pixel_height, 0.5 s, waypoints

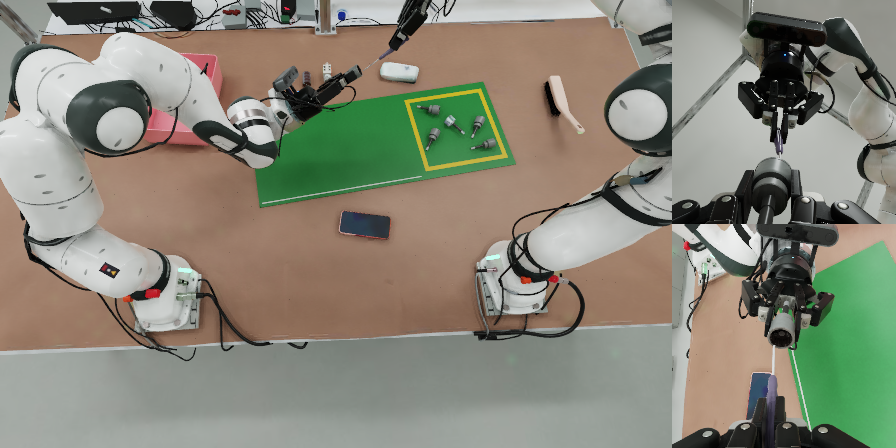R 141 582 627, -46 79 -40, 1 46 89, 10. L 45 654 601, 82 -54 17, -17 -52 -84, 30. Camera 1018, 1 95 31, 100 -1 0

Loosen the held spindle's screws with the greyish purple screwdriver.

R390043435490505497490 L352075365500500500470
